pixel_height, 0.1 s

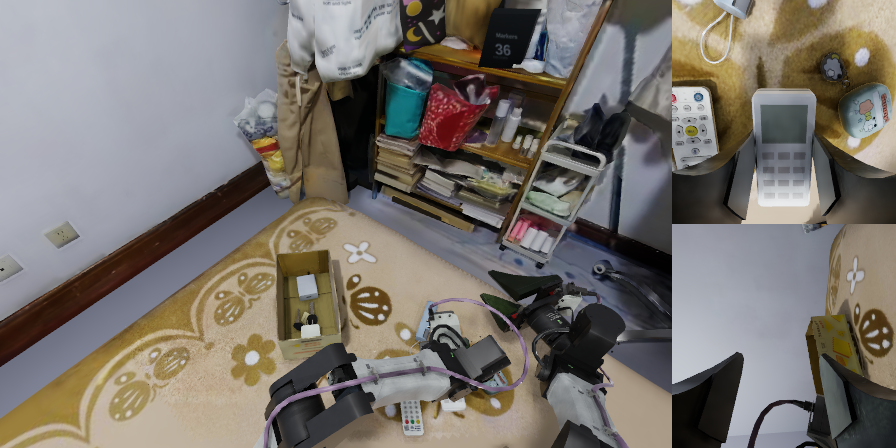R 320 619 418, -37 7 93, 3 100 -6, 70. L 242 801 305, 21 81 55, 97 -24 -2, 49. Camera 866, -1 72 70, 100 1 0

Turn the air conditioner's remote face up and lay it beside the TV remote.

R493286247500500500501 L441379058500498510458
